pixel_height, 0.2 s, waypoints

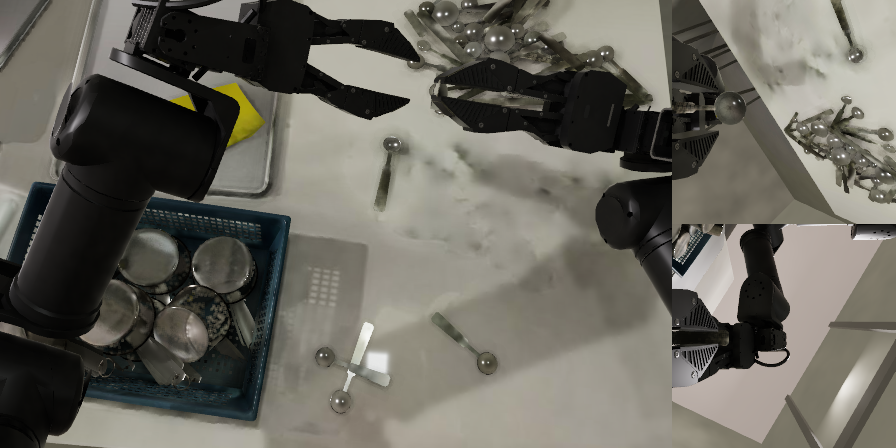R 111 504 311, -97 -25 1, 14 -52 84, 12. L 67 539 349, 87 49 8, 22 -52 83, 38. Camera 782, 0 95 33, 100 0 0

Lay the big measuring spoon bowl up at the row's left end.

R448089280500502505488 L401080243496498496499
